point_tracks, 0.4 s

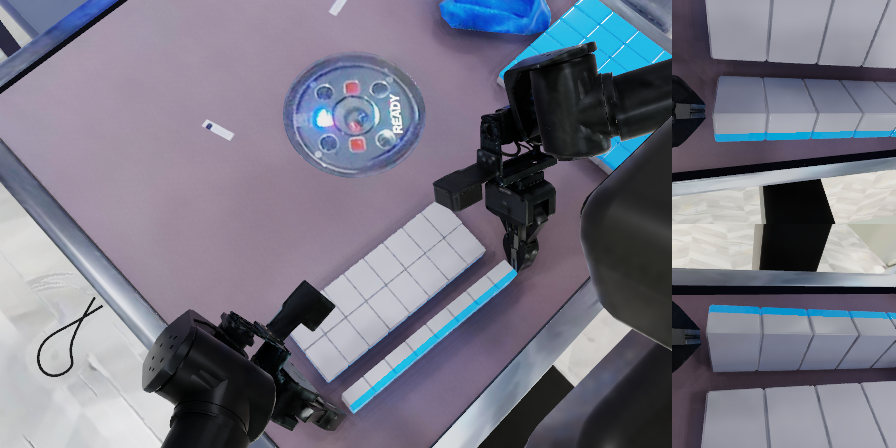R 263 50 984, 14 88 46, -49 -34 80, 0. L -5 254 909, 62 50 60, 49 35 -80, 0. Camera 972, 0 -34 -94
0: (519.9, 182.9, 0.928)
1: (526.6, 262.0, 0.976)
2: (516.6, 256.6, 0.992)
10: (269.4, 384.2, 0.837)
11: (335.6, 422.1, 0.901)
12: (328.2, 413.4, 0.917)

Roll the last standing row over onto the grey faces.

0: (510.1, 178.9, 0.940)
1: (522.6, 259.4, 0.977)
2: (513.2, 255.0, 0.995)
10: (264.0, 377.7, 0.848)
11: (332.9, 419.6, 0.903)
12: (326.1, 411.8, 0.919)
